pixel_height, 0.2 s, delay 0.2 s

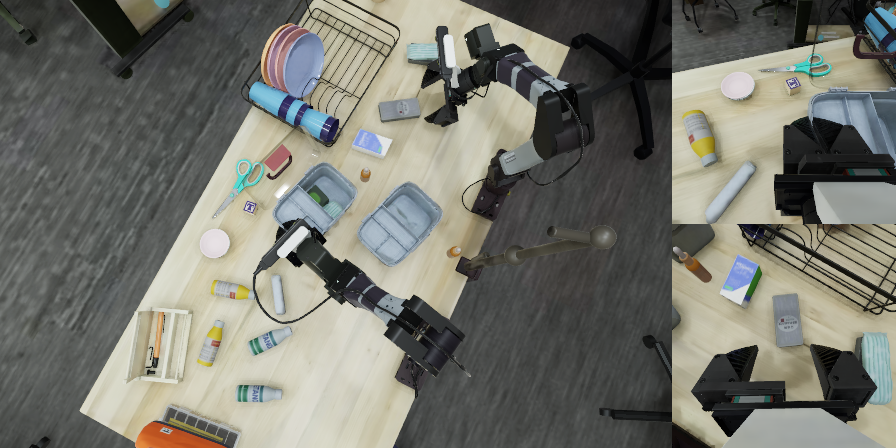R 238 1164 565, -66 75 -5, -6 1 100, 90. L -142 1151 210, -62 51 59, 69 0 72, 4. Camera 1244, -1 98 19, 100 1 0

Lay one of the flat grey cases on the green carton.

R418100050505494501499 L283228093500500500496
